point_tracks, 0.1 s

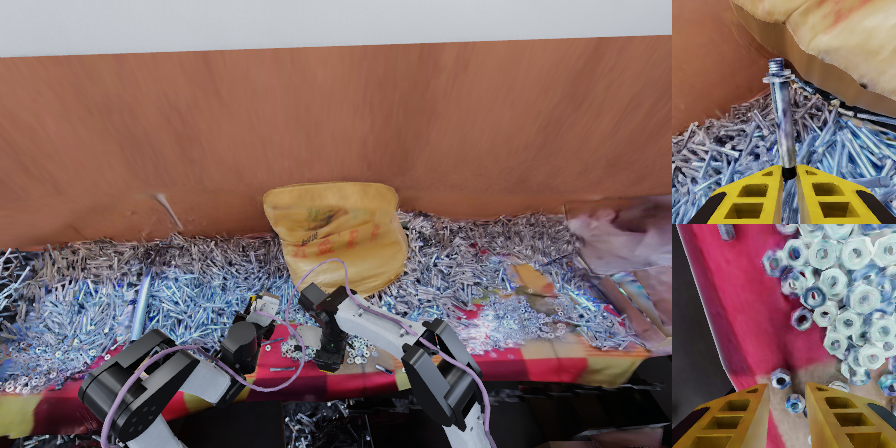R -19 346 826, -12 76 63, 17 -61 77, 21. L -199 200 862, 3 -61 79, 89 37 25, 7. Camera 1189, 1 -69 -73
0: (334.3, 334.4, 0.750)
1: (326.9, 368.1, 0.810)
2: (330.1, 352.8, 0.842)
10: (249.8, 340.2, 0.767)
11: (265.7, 301.4, 0.865)
12: (255.8, 298.1, 0.858)

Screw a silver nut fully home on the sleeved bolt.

0: (333.8, 336.0, 0.751)
1: (327.1, 369.7, 0.811)
2: (329.9, 354.0, 0.843)
10: (249.6, 339.7, 0.769)
11: (263.8, 300.4, 0.867)
12: (256.6, 298.1, 0.861)
